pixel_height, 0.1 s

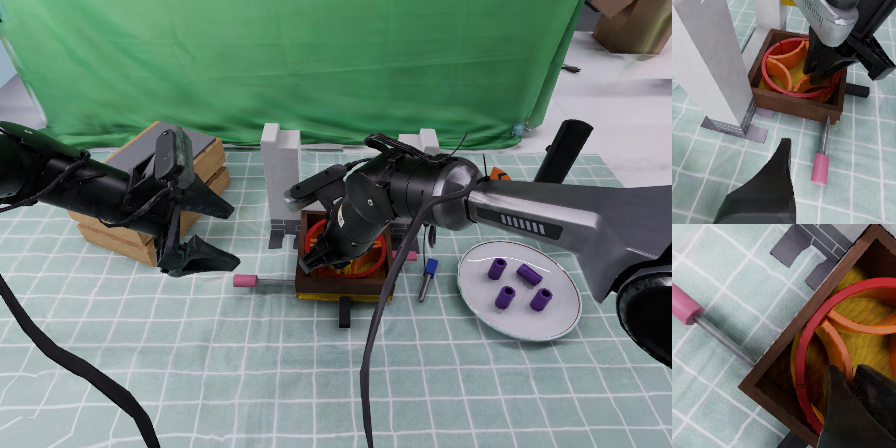R 13 465 374, -19 93 32, 79 -5 61, 14. L -129 384 339, 75 64 18, 24 0 -97, 83. Camera 517, 2 73 69, 100 -3 0

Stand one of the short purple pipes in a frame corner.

R336255054500500500507 L225234133500500500499
